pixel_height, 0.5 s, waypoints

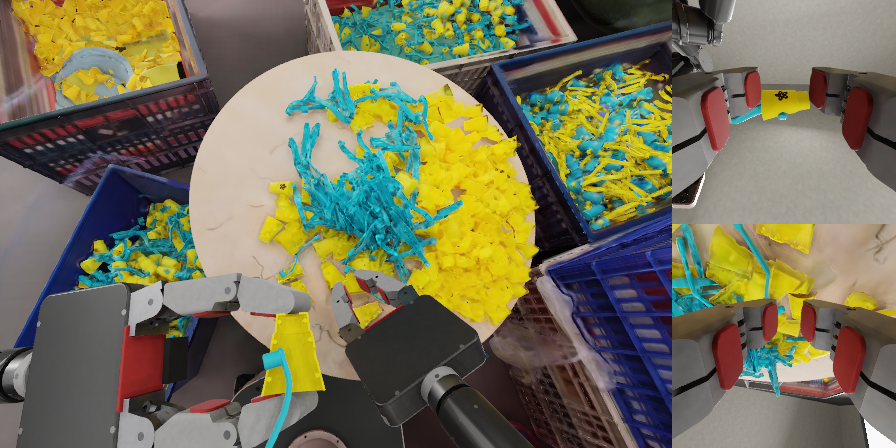R 81 605 58, -26 83 49, -86 4 -51, 30. L -6 264 -25, 92 -39 10, -10 0 99, 51. Camera 668, 8 96 28, 100 -9 0

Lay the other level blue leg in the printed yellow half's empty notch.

R360276056482437469501 L298351403500500500499
